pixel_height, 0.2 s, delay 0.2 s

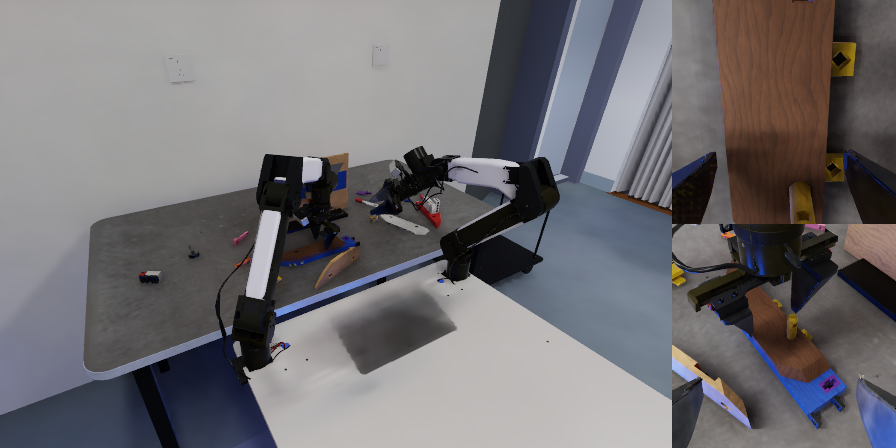R 111 501 987, -84 54 5, 8 2 100, 77. L -46 622 988, 0 100 0, -52 0 85, 66. Camera 666, 0 49 87, 100 0 0

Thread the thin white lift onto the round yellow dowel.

R379206137490524472499 L314229093508526491522
